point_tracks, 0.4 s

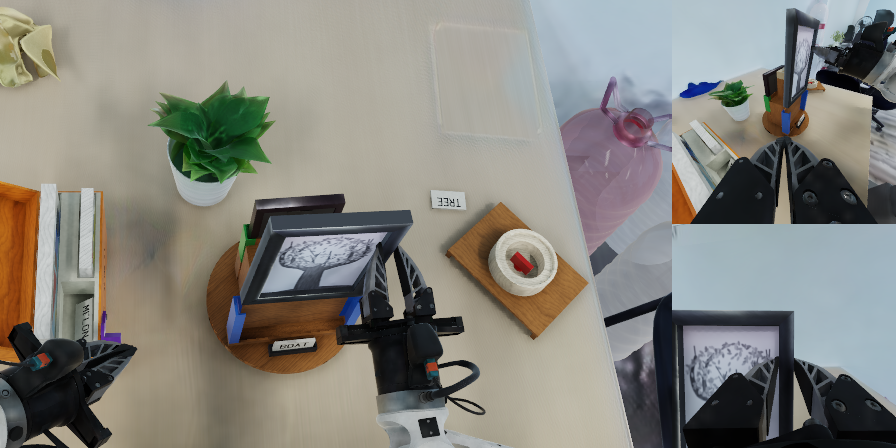R 60 39 1021, -13 -96 26, 95 -5 30, 18. L -231 142 956, 55 -21 81, 64 73 -25, 0. Camera 1170, 19 -46 -87
0: (403.5, 360.7, 0.990)
1: (372.4, 258.3, 1.015)
2: (403.3, 256.4, 1.027)
10: (30.7, 396.5, 0.859)
11: (128.1, 362.7, 0.953)
12: (117.3, 348.5, 0.958)

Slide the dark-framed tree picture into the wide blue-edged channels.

0: (400.0, 365.2, 0.998)
1: (376.8, 263.0, 1.027)
2: (392.8, 262.1, 1.033)
10: (30.4, 396.6, 0.859)
11: (127.8, 362.8, 0.953)
12: (117.1, 348.6, 0.958)
